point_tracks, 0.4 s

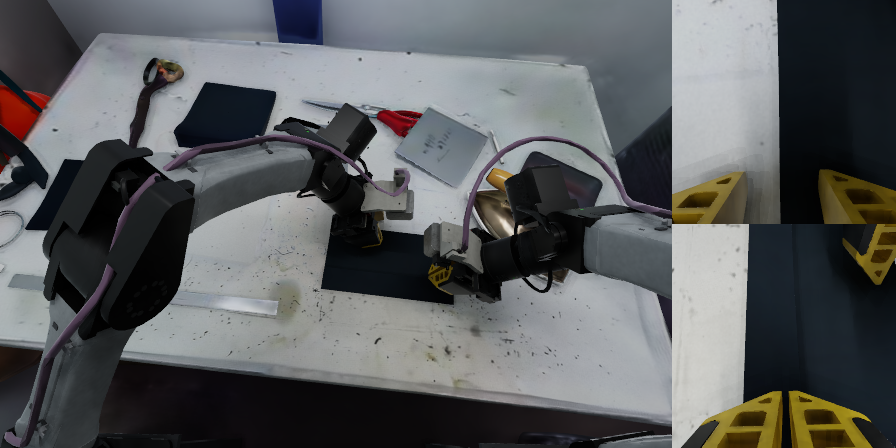R 157 80 589, -66 29 70, 13 -87 48, 3. L 72 5 663, 56 46 69, -13 87 -48, 37. Camera 600, 0 -48 -88
0: (512.3, 257.8, 0.505)
1: (436.9, 282.6, 0.583)
2: (436.8, 268.6, 0.594)
10: (338.8, 191.1, 0.581)
11: (375.6, 241.1, 0.649)
12: (378.1, 212.7, 0.677)

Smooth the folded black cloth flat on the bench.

0: (509.3, 257.1, 0.514)
1: (435.3, 281.1, 0.592)
2: (435.3, 267.8, 0.603)
10: (338.0, 195.3, 0.587)
11: (374.2, 245.1, 0.655)
12: (377.0, 216.7, 0.683)
